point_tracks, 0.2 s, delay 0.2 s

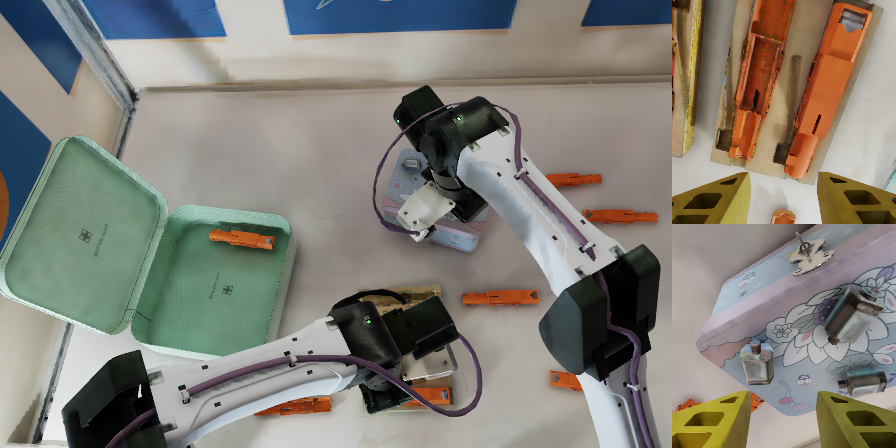R 197 -40 827, 28 24 93, -63 -69 36, 31. L 73 226 757, 19 43 88, 28 84 -47, 32. Camera 856, -10 -45 -89
0: (455.0, 174.0, 0.715)
1: (471.6, 209.5, 0.818)
2: (448.6, 187.9, 0.836)
10: (376.6, 363.7, 0.651)
11: (392.3, 397.4, 0.745)
12: (380.7, 362.0, 0.769)

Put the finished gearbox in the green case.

0: (458.8, 177.0, 0.719)
1: (479.0, 213.6, 0.817)
2: (455.3, 192.9, 0.839)
10: (396.9, 374.2, 0.651)
11: (413.1, 409.7, 0.741)
12: (410.3, 371.5, 0.766)
